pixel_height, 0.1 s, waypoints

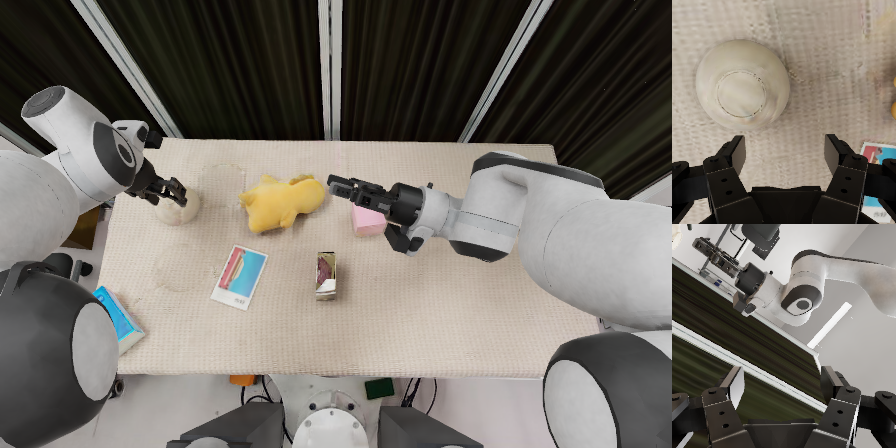R 6 583 302, -96 -23 19, 6 -77 -63, 62. L -377 754 349, 14 99 -3, 98 -14 -12, 62. Camera 871, 1 93 36, 100 -1 0

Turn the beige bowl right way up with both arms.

R335185288497499500501 L164191114501486510499
